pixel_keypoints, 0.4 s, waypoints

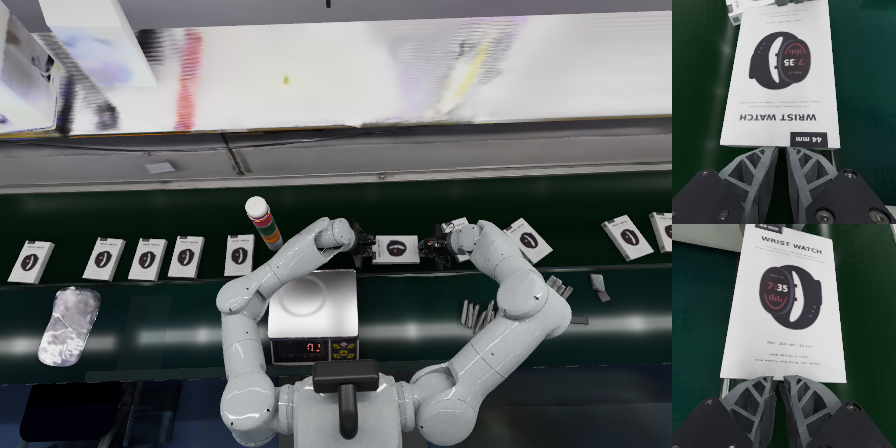R 297 92 1219, -48 20 85, -1 -98 22, 7. L 119 91 1224, 53 25 81, 3 95 -31, 6. Camera 1267, -2 -41 -91

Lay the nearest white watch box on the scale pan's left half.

R605534482578545483578537482 L513531480531545482532538479
